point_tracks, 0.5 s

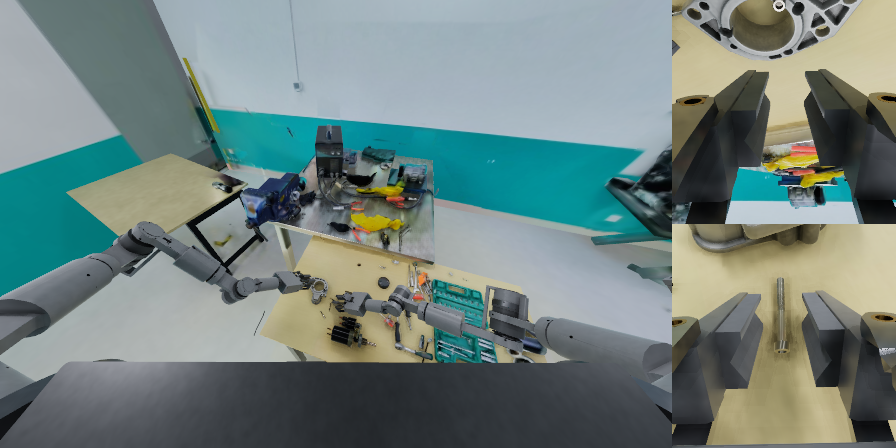R 4 381 940, -58 23 78, 55 -59 59, 23. L -127 270 916, 49 19 85, -70 -50 51, 20. Base. Camera 959, -1 -71 -70
0: (352.5, 302.6, 0.846)
1: (334.4, 303.9, 0.927)
2: (339.2, 296.7, 0.952)
10: (293.1, 281.2, 0.813)
11: (307.3, 276.8, 0.926)
12: (312.5, 282.1, 0.905)
base: (0.000, 0.000, 0.000)

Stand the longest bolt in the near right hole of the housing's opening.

0: (352.4, 303.1, 0.850)
1: (334.3, 304.5, 0.931)
2: (339.3, 297.1, 0.957)
10: (293.1, 281.2, 0.813)
11: (307.2, 276.7, 0.926)
12: (312.6, 282.3, 0.905)
